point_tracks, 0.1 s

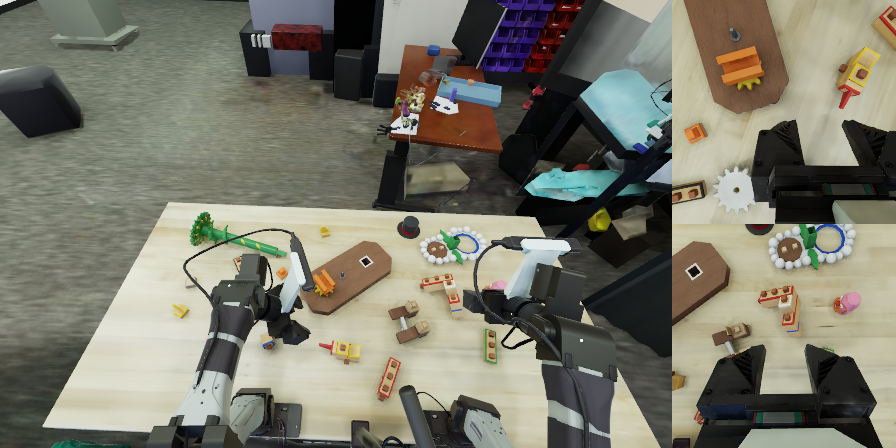R 352 174 672, 0 -1 100, 100 3 0, 51. L -84 243 736, 53 40 75, 32 73 -61, 58. Camera 865, 2 -63 -78
0: (514.6, 313.0, 0.552)
1: (467.9, 296.3, 0.672)
2: (497.7, 297.1, 0.672)
10: (272.1, 308.8, 0.646)
11: (307.9, 330.8, 0.713)
12: (300.6, 303.2, 0.760)

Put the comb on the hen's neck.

0: (514.5, 312.9, 0.552)
1: (468.1, 296.4, 0.672)
2: (497.3, 297.2, 0.672)
10: (281.6, 319.2, 0.670)
11: (315.7, 349.1, 0.711)
12: (318.4, 318.5, 0.761)
